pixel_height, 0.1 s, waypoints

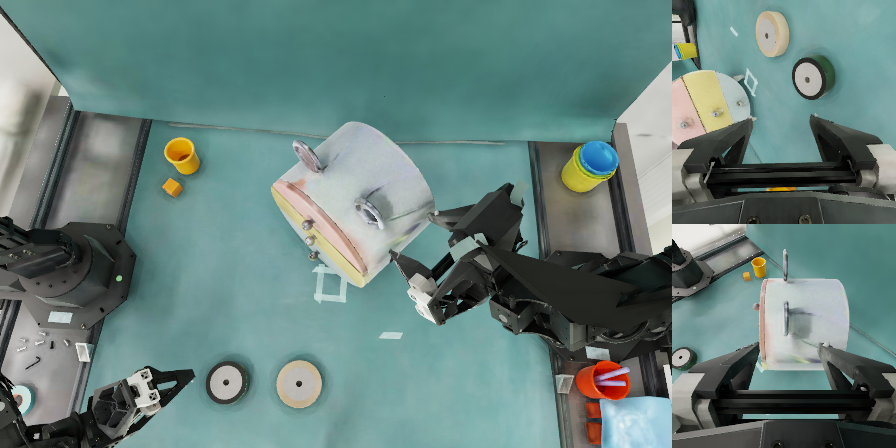R 105 562 199, -57 56 60, 72 0 69, 66. L -247 740 28, 65 67 36, -59 75 -32, 65. Camera 873, 0 93 37, 100 0 0

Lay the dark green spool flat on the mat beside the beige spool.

R418241311501501500501 L170385146499500500501
